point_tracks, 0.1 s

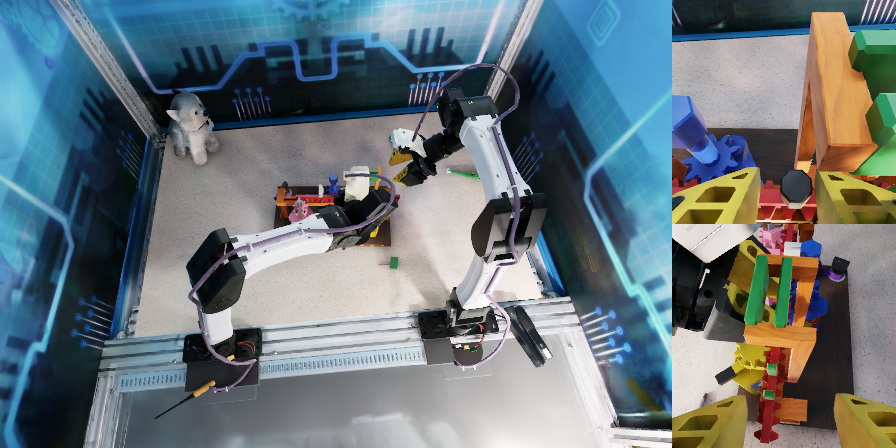R 145 -129 881, -73 37 57, -10 -89 44, 42. L 48 -82 924, 2 -55 84, 100 -1 -3, 25. Camera 982, -2 -47 -89
0: (440.2, 146.5, 0.812)
1: (398.1, 181.3, 0.867)
2: (393.6, 160.4, 0.895)
10: (356.2, 216.6, 0.824)
11: (363.6, 191.6, 0.924)
12: (345.9, 191.8, 0.925)

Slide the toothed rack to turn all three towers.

0: (440.3, 146.5, 0.812)
1: (398.2, 181.4, 0.867)
2: (393.7, 160.3, 0.894)
10: (353.3, 216.5, 0.830)
11: (362.2, 192.4, 0.930)
12: (344.3, 192.3, 0.932)
